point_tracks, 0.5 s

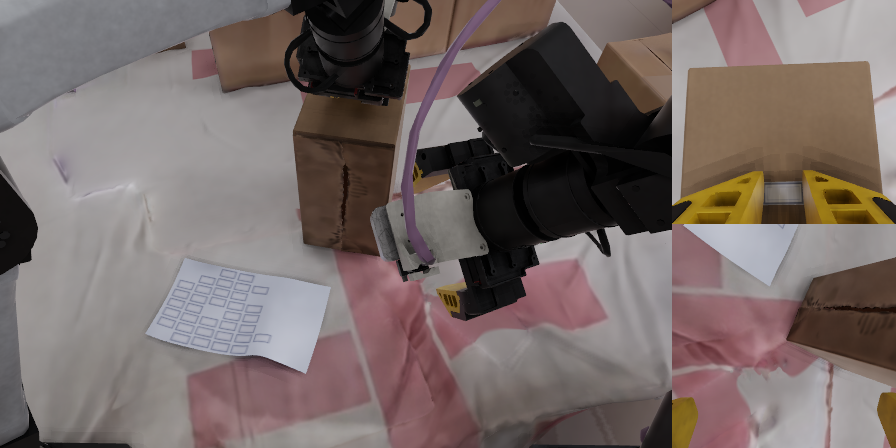R 93 13 469, -42 22 88, -27 -96 11, 94. L 24 -148 533, 10 5 99, 98 18 -11, 20. Camera 554, 0 -60 -80
0: (531.0, 205.5, 0.363)
1: (451.4, 295.9, 0.462)
2: (416.7, 180.8, 0.475)
10: (349.7, 39.0, 0.414)
11: (375.9, 89.2, 0.531)
12: (339.8, 83.8, 0.535)

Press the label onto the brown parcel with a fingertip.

0: (531.2, 205.4, 0.363)
1: (451.4, 296.3, 0.462)
2: (416.5, 180.4, 0.475)
10: (351.4, 39.4, 0.415)
11: (383.5, 89.1, 0.531)
12: (337.4, 82.4, 0.537)
